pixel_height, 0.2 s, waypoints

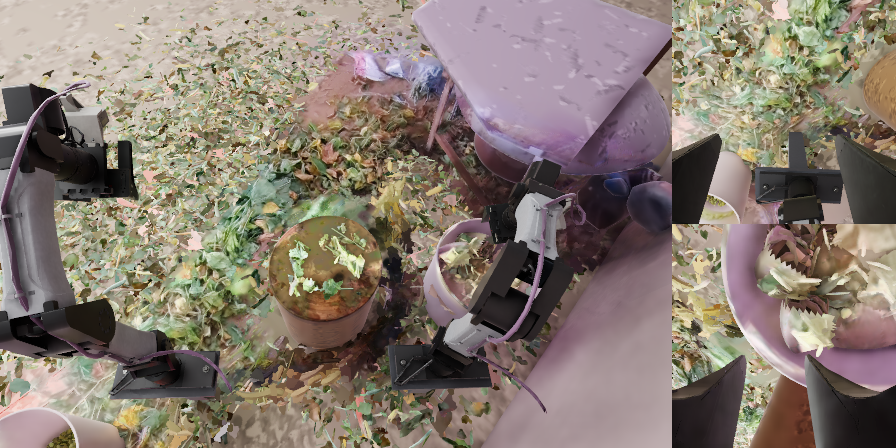R 392 821 465, 18 94 29, 10 28 -96, 43. L -422 617 422, -3 87 49, 100 1 6, 87. Camera 1218, 1 86 50, 100 -2 0

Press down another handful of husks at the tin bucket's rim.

R487232375499537503500 L110193602500500500500
